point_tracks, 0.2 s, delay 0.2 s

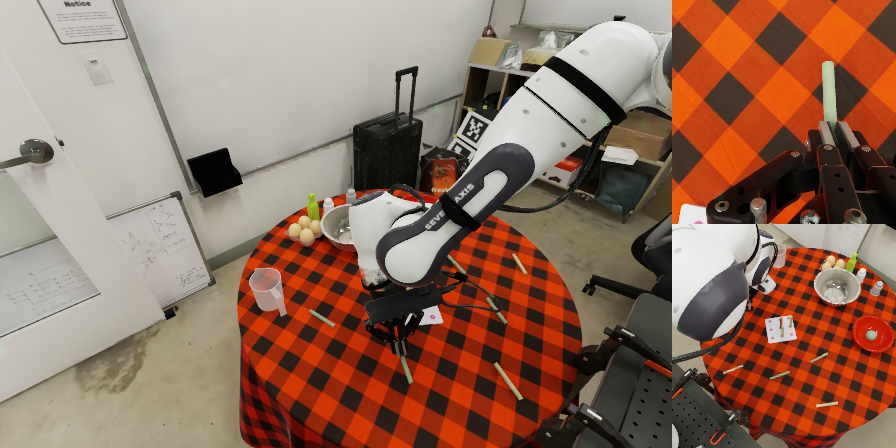R 137 268 697, 22 94 27, -97 25 -5, 8. Camera 709, -4 -78 -62
0: (389.8, 299.7, 0.664)
1: (406.0, 346.6, 0.697)
2: (393.3, 350.1, 0.696)

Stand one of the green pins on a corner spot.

0: (394.6, 288.4, 0.645)
1: (405.7, 325.0, 0.711)
2: (396.4, 326.2, 0.714)
